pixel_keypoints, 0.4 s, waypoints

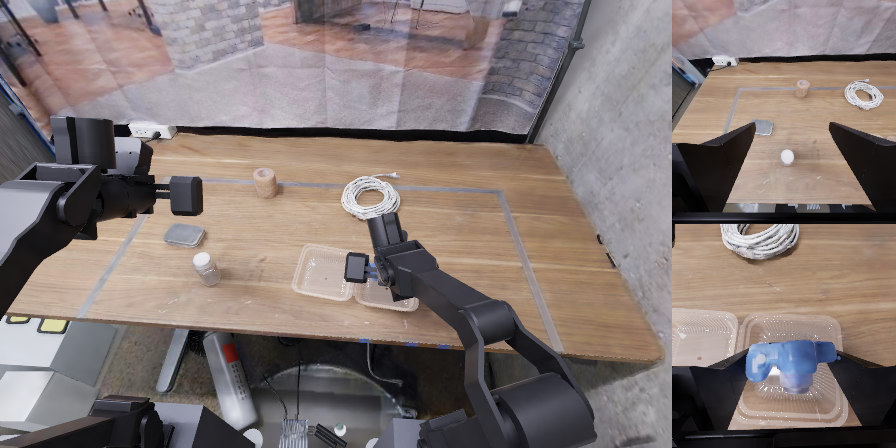R 117 108 747, 8 13 99, 99 10 -9, 78. L -303 -59 593, 5 -18 98, 100 5 -4, 86. Camera 702, 0 -65 -76

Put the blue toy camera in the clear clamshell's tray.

R554586542538582532562586538
